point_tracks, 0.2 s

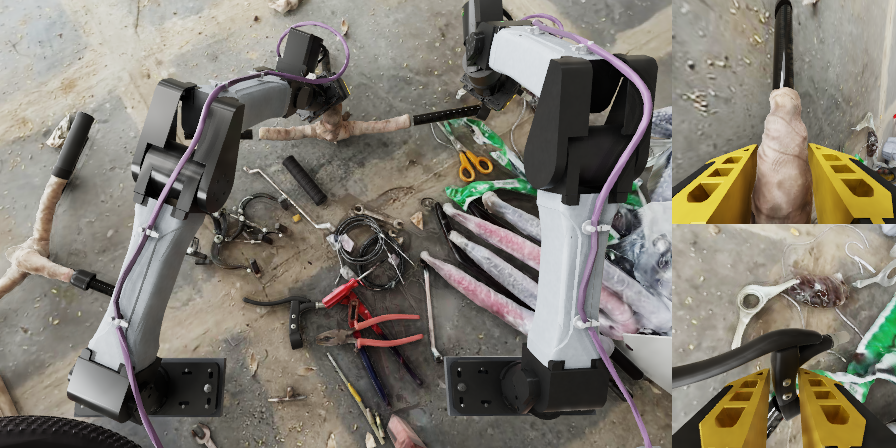R 322 -265 778, 48 -1 87, 65 67 -35, 23. L -11 -270 834, 40 -21 89, 80 -40 -45, 44. Camera 799, 0 -26 -97
0: (486.3, 74.1, 0.673)
1: (486.4, 87.9, 0.786)
2: (503.2, 99.6, 0.770)
10: (304.9, 94.8, 0.727)
11: (342.6, 91.6, 0.820)
12: (319.4, 107.7, 0.848)

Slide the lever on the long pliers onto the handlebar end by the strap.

0: (476.1, 71.3, 0.678)
1: (480.7, 88.9, 0.787)
2: (490.0, 92.0, 0.779)
10: (303.7, 102.1, 0.741)
11: (331.2, 105.4, 0.846)
12: (323.9, 110.2, 0.854)
